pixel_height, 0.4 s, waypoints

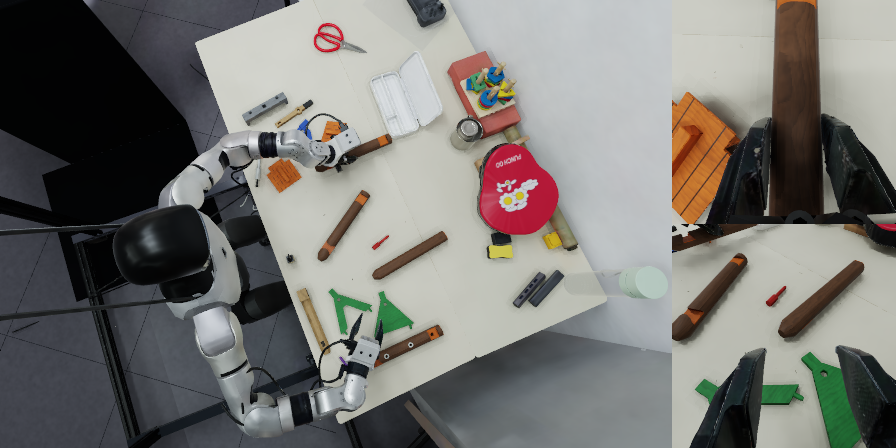R 83 918 -63, 28 38 88, 95 1 -31, 43. L 47 995 391, 64 71 29, 41 0 -91, 30. Camera 1040, 0 98 19, 100 0 0

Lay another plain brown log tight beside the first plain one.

R370321122500500500501 L351156058499500499487
